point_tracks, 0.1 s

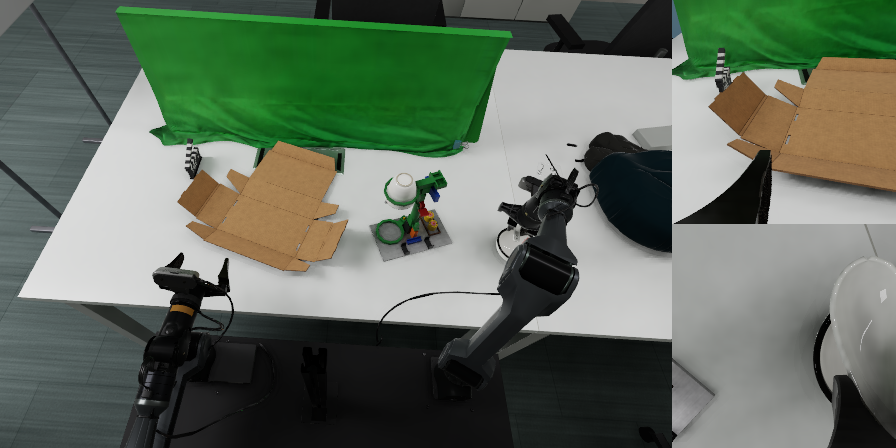R 480 12 964, 5 37 93, 87 44 -22, 25. L -312 88 852, 6 -71 70, 99 13 4, 100. Camera 934, 2 -52 -85
0: (537.6, 210.4, 0.852)
1: (508.4, 224.8, 0.969)
2: (524.8, 232.2, 0.959)
10: (185.2, 305.8, 0.768)
11: (228.9, 264.6, 0.855)
12: (177.7, 258.4, 0.850)

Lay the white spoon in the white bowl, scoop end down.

0: (542.2, 223.5, 0.858)
1: (514.1, 239.3, 0.971)
2: (528.1, 246.7, 0.960)
10: (185.2, 305.7, 0.768)
11: (228.9, 264.6, 0.854)
12: (177.7, 258.3, 0.850)
